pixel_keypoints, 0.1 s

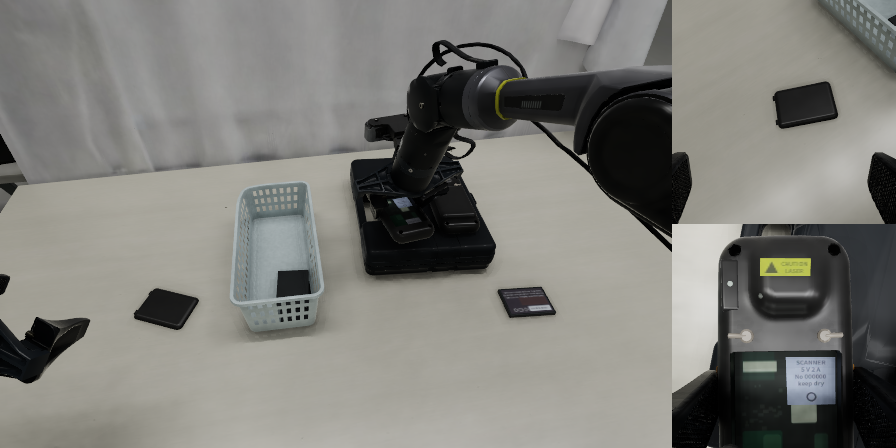R 99 -31 631, -9 49 87, 96 -20 21, 69. L -314 86 410, 14 2 99, 90 41 -14, 99. Camera 516, 0 -73 -69

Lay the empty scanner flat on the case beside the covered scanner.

R576385525536456533581449518 L100669500249662499156586501
